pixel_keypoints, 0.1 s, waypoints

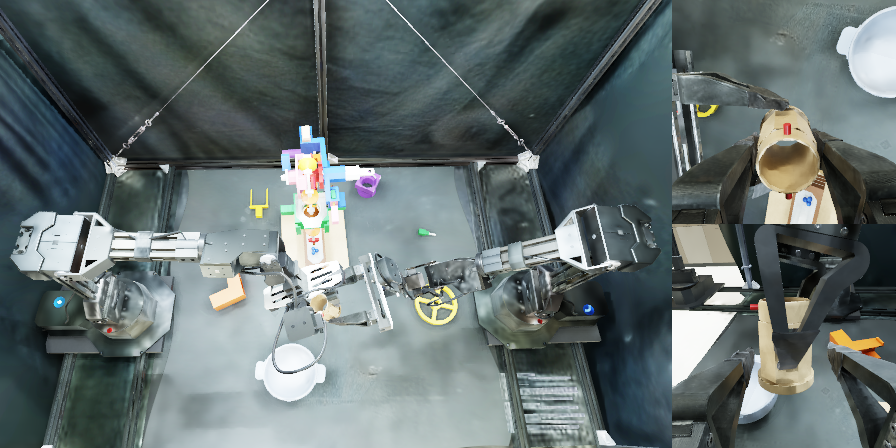R -11 160 838, -97 25 -3, -24 -85 47, 55. L -21 163 830, 38 59 71, -91 37 18, 39. Camera 1043, 2 -43 -90

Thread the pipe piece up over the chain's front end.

R548599495495653494485595497 L462578499479629498500617501
